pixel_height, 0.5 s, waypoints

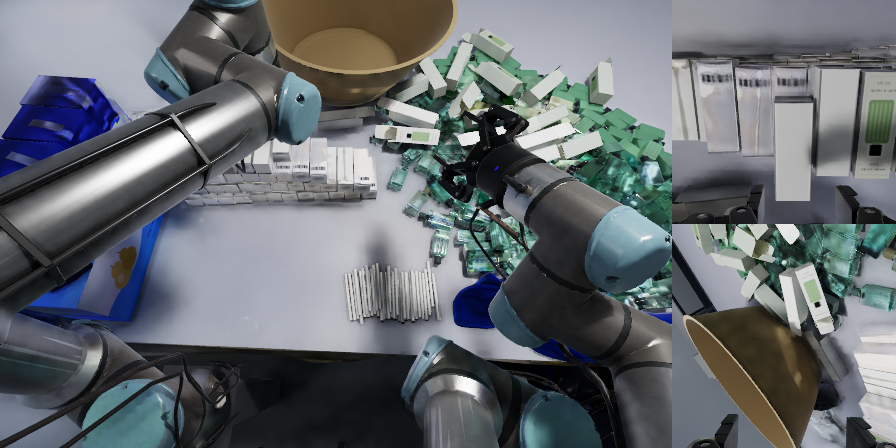R 192 435 363, -29 44 85, -48 70 -53, 77. L -141 521 516, 0 97 26, -100 0 0, 54. Camera 750, -2 91 42, 100 2 0

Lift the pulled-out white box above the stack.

R448138310503496497501 L275095244500500500506
